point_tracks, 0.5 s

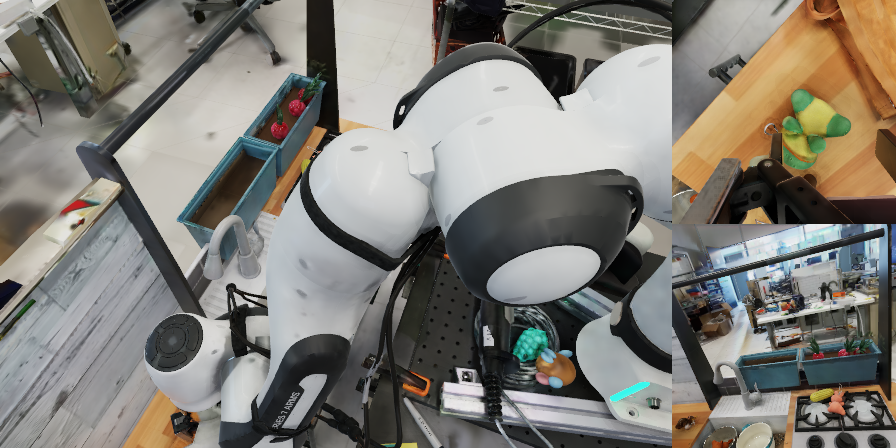R -185 340 808, 0 60 80, -91 33 -25, 70. Camera 1017, 0 -60 -80
0: (213.9, 400.7, 0.712)
1: (253.3, 410.4, 0.819)
2: (202.7, 433.3, 0.797)

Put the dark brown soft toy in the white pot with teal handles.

0: (210.3, 357.8, 0.722)
1: (250.6, 375.8, 0.826)
2: (199.4, 392.3, 0.809)
